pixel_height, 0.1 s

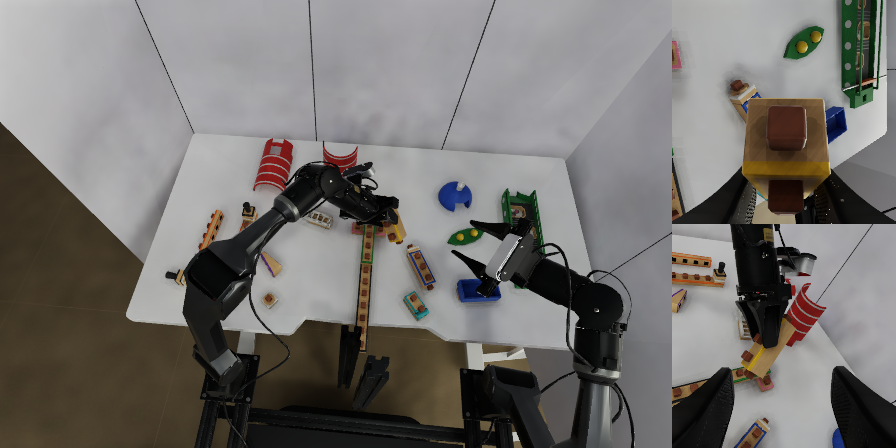R 239 633 327, -64 38 66, 53 -41 74, 54. L 119 779 453, 67 74 3, 73 -65 -19, 31. Camera 993, 1 87 49, 100 -1 0

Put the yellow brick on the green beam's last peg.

R468240361500500500501 L384217181452456499469
